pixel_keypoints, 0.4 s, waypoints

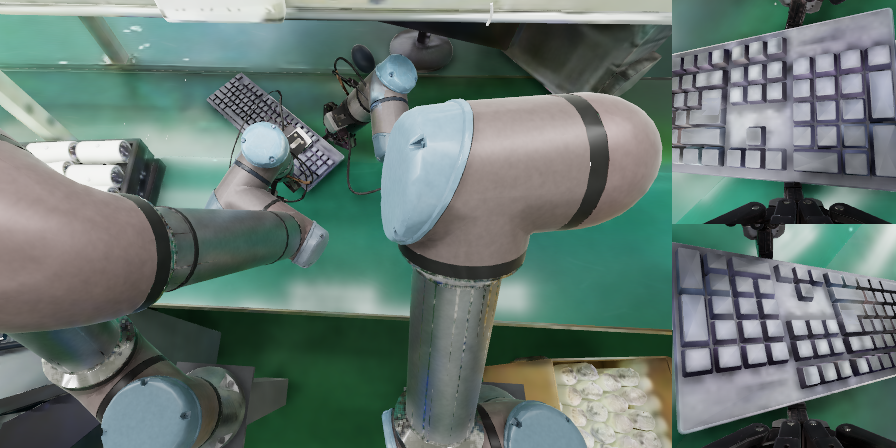R -23 -233 910, -46 17 87, -50 -86 -10, 0. L -138 -125 873, -6 3 100, 68 73 2, 0. Camera 768, -3 -40 -91

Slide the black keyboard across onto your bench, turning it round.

R515346494492382491490376491 L450426482455442485449434484
